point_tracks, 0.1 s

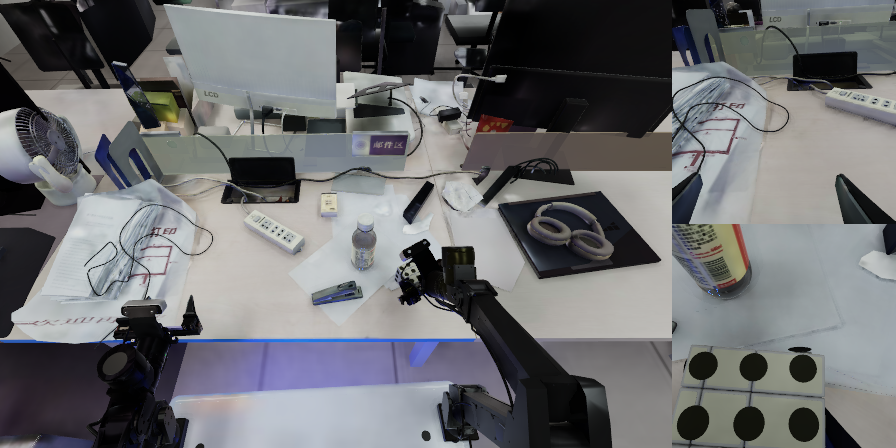R 192 139 807, -33 3 94, 86 -40 31, 58. L -373 174 716, -8 -68 73, 100 -2 9, 88. Camera 794, -2 -62 -79
0: (442.4, 286.2, 0.693)
1: (399.6, 286.1, 0.795)
2: (423.9, 272.3, 0.819)
10: (151.2, 353.7, 0.629)
11: (194.5, 300.5, 0.721)
12: (144.4, 302.4, 0.711)

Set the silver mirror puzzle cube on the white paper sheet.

0: (438.2, 301.3, 0.677)
1: (410.8, 287.9, 0.794)
2: (425.0, 285.6, 0.797)
10: (151.2, 353.6, 0.629)
11: (194.5, 300.4, 0.721)
12: (144.4, 302.4, 0.711)
